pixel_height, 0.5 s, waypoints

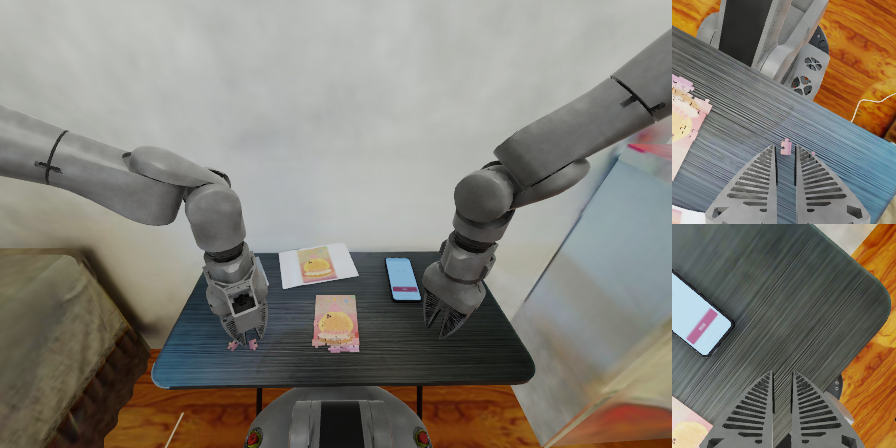R 223 517 336, 0 100 0, 65 0 -76, 23. L -172 535 324, 0 100 0, -87 0 -49, 24. Base. Camera 575, 1 59 81, 100 -1 0

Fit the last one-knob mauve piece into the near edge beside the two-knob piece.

R437327059500500500501 L230339029500439501499 B500500500
